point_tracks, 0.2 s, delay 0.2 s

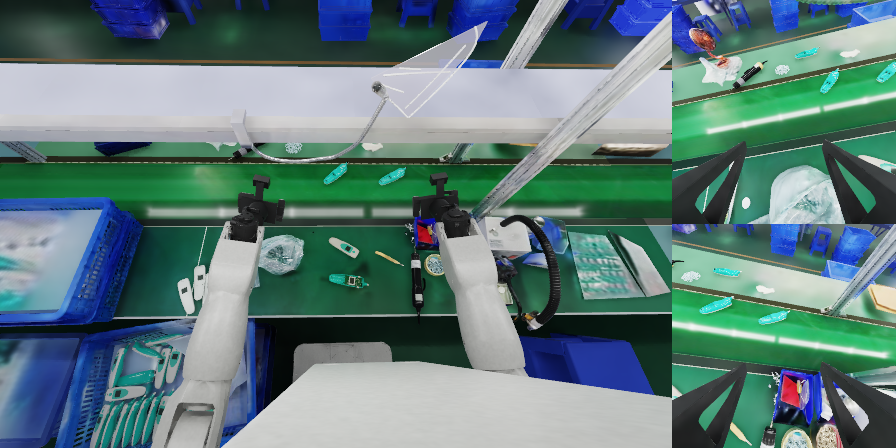R 305 -89 836, -1 -45 89, 99 -15 -7, 89. L -224 -78 818, 2 -44 90, 98 20 8, 89. Base. Camera 963, 2 -44 -90
0: (442.4, 212.0, 0.729)
1: (411.9, 199.7, 0.839)
2: (445.3, 194.5, 0.832)
10: (255.5, 215.1, 0.711)
11: (283.6, 203.2, 0.823)
12: (249.8, 196.2, 0.814)
base: (0.000, 0.000, 0.000)

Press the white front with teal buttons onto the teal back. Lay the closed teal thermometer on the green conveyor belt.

0: (429.0, 218.5, 0.742)
1: (397.3, 209.0, 0.849)
2: (426.4, 199.9, 0.851)
10: (261.1, 225.8, 0.717)
11: (292.6, 219.2, 0.825)
12: (264.4, 205.5, 0.828)
